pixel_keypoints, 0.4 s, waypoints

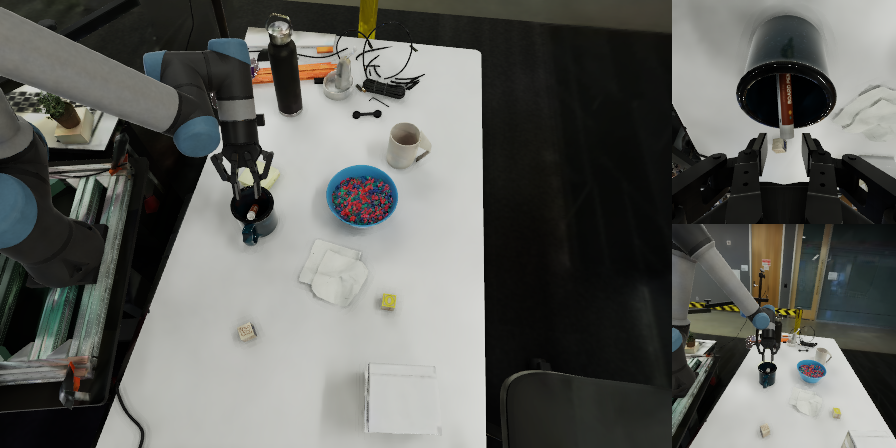R -198 -75 859, 3 93 38, 100 -5 4, 32. Camera 878, 0 -45 -89

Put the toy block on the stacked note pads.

R392411399389493430422484437
